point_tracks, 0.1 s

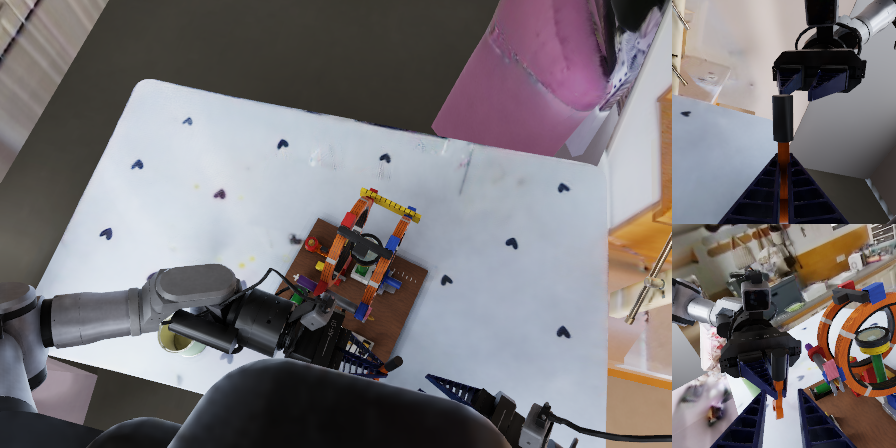R 130 229 612, -78 -58 23, 58 -54 61, 26. L 69 220 652, 94 33 -10, -31 69 -66, 8. Camera 915, 0 -37 -93
0: (502.4, 445.8, 0.585)
1: (420.9, 399.2, 0.598)
2: (435.4, 374.3, 0.626)
10: (307.7, 341.9, 0.665)
11: (380.0, 379.0, 0.643)
12: (384.5, 362.2, 0.661)

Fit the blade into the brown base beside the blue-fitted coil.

0: (487.9, 446.6, 0.597)
1: (406.7, 405.7, 0.606)
2: (420.5, 379.3, 0.634)
10: (298.5, 343.4, 0.679)
11: (367.5, 382.1, 0.656)
12: (371.8, 370.3, 0.668)
